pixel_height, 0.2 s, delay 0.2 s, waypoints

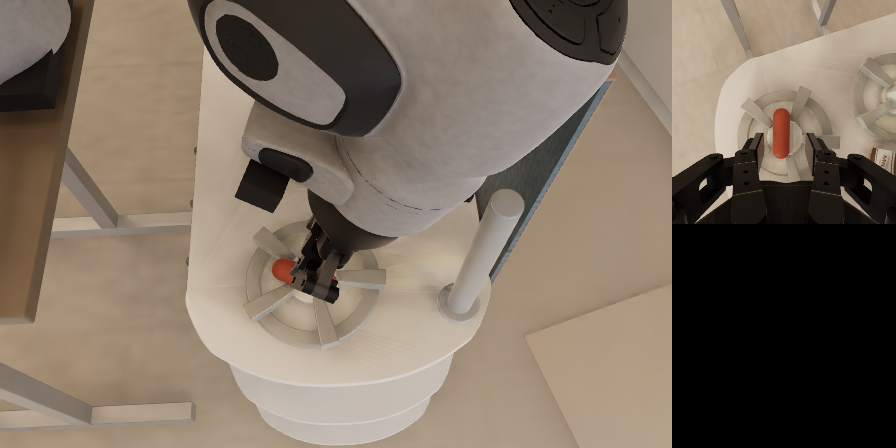R -27 463 212, -33 94 10, 29 0 96, 38. Camera 556, -2 89 45, 100 2 0

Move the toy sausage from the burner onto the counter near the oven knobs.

R316250086500502501500
